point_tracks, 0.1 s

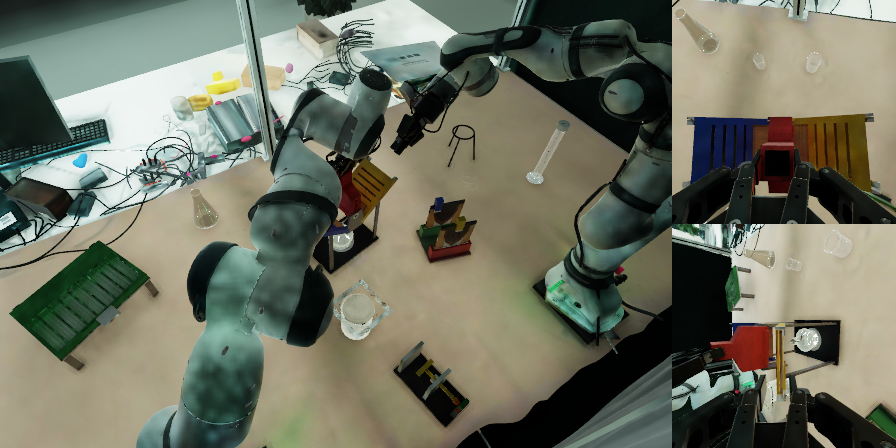R 182 -224 1246, -63 76 15, 44 20 87, 29. L 18 -138 1141, -16 43 89, 77 -51 39, 37. Camera 1154, 0 -60 -80
0: (424.0, 116.1, 1.228)
1: (394.5, 145.4, 1.224)
2: (399.8, 151.3, 1.267)
10: (351.1, 147.1, 1.034)
11: (350.6, 168.5, 1.152)
12: (334.7, 178.3, 1.130)

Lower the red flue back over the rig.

0: (424.0, 116.1, 1.228)
1: (394.5, 145.4, 1.224)
2: (399.8, 151.3, 1.268)
10: (350.4, 149.6, 1.031)
11: (344.6, 173.8, 1.142)
12: (339.1, 177.3, 1.134)
